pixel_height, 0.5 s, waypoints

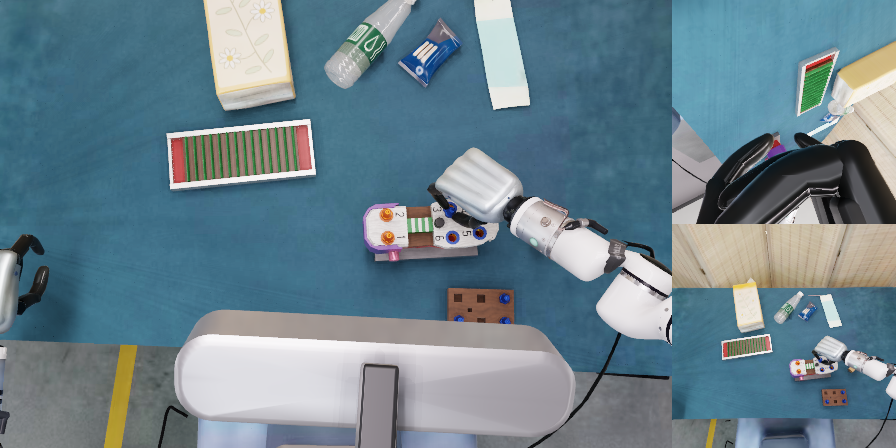R 175 990 207, -35 87 -36, -70 1 72, 12, tips -20 105 107, -41 117 136, -43 79 92, -54 79 74, -68 84 61. L -414 931 125, 62 67 40, -6 -47 88, 17, tips 28 98 114, 53 115 133, 49 78 87, 63 78 74, 72 83 55. Camera 1117, 0 98 19, 100 0 0

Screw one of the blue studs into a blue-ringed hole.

R453207133503498498488t500500500r500500500 L042261186499501501501t500500499i500499500r500500500
